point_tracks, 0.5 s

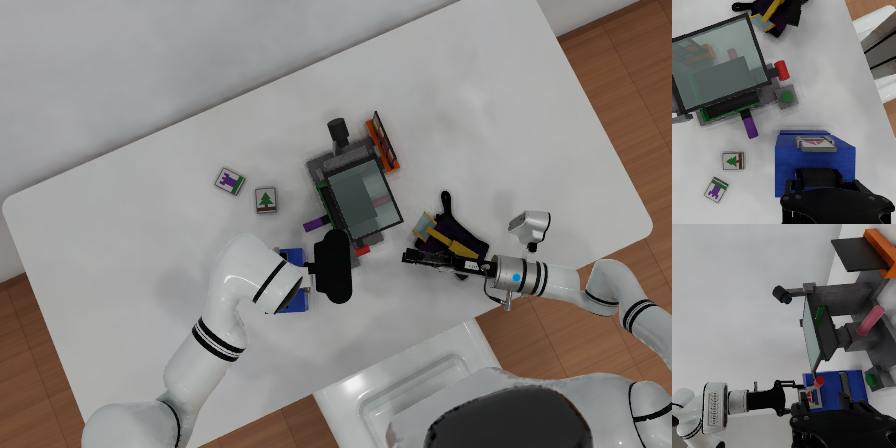R 130 56 935, -98 -17 3, 1 15 99, 45. L -90 94 916, -4 11 99, 6 99 -11, 40. Camera 1087, 1 -12 -99
0: (482.7, 269.2, 0.931)
1: (415.1, 255.1, 0.903)
2: (410.1, 258.4, 0.967)
10: (277.6, 279.9, 0.797)
11: (283.0, 298.9, 0.913)
12: (281.3, 262.7, 0.919)

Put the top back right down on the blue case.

0: (482.8, 269.2, 0.932)
1: (415.3, 255.1, 0.903)
2: (410.2, 258.5, 0.967)
10: (278.6, 280.5, 0.812)
11: (283.6, 295.6, 0.928)
12: (282.3, 267.2, 0.933)
